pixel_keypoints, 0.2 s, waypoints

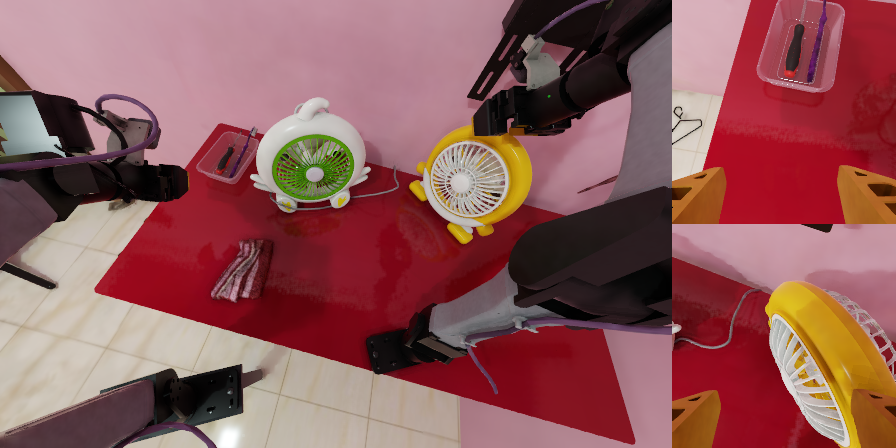R 305 -180 450, -15 -1 99, 99 -6 15, 72. L -341 -93 470, -3 -24 97, 99 10 6, 59. Camera 568, 10 -49 -87

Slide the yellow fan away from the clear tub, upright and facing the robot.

R778301480672367482710335485 L275436500352434501306427500
